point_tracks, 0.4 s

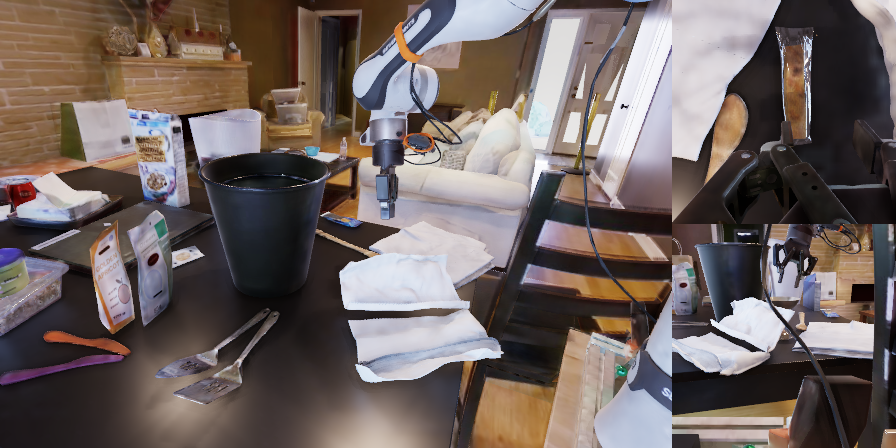R 125 -23 859, 2 100 9, -34 9 -94, 49. Camera 481, 3 -91 -41
0: (388.0, 163.4, 0.848)
1: (391.0, 213.3, 0.891)
2: (385.1, 215.3, 0.826)

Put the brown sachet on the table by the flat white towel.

0: (387.8, 167.0, 0.852)
1: (391.7, 216.4, 0.895)
2: (385.7, 218.8, 0.830)
